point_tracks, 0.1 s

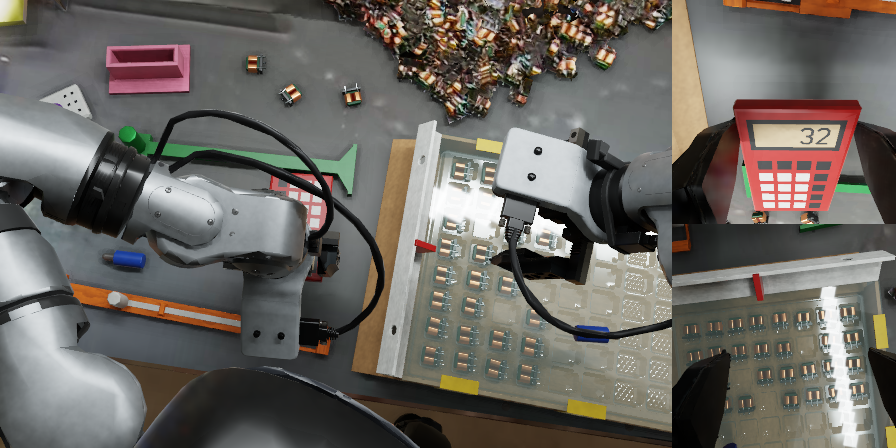R 151 -9 600, -47 8 88, 28 -93 23, 79. L -43 36 673, 5 18 98, -99 -8 7, 62. Camera 724, 0 -23 -97
0: (631.7, 198.8, 0.495)
1: (499.7, 268.7, 0.588)
2: (525.9, 161.0, 0.611)
10: (273.7, 242.1, 0.555)
11: (248.9, 257.8, 0.676)
12: (333.5, 264.8, 0.671)

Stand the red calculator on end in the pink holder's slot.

0: (631.8, 198.9, 0.495)
1: (499.7, 269.2, 0.588)
2: (526.2, 160.7, 0.612)
10: (265.9, 227.9, 0.542)
11: (258.6, 256.1, 0.662)
12: (331.9, 256.8, 0.653)
